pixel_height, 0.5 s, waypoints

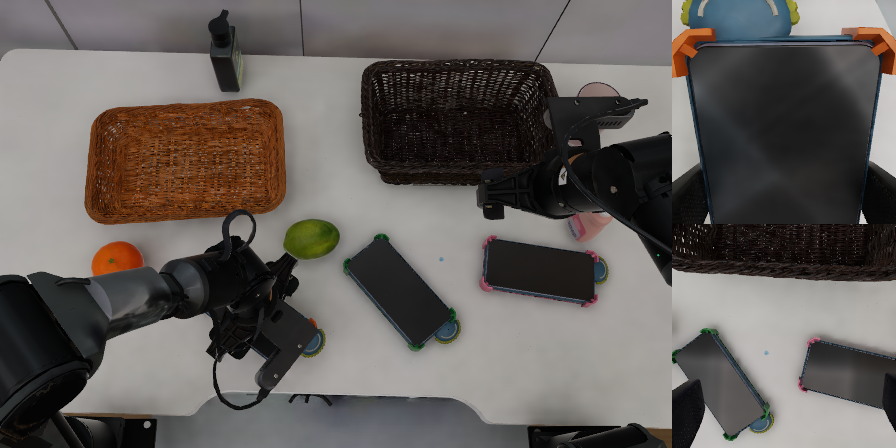R 234 670 289, -12 94 31, 99 9 10, 99. L -98 858 178, -1 100 -1, -59 -1 -80, 79. Camera 907, 1 94 35, 100 -1 0

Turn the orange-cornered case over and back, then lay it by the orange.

R526194237500500500501 L307240164549496446459
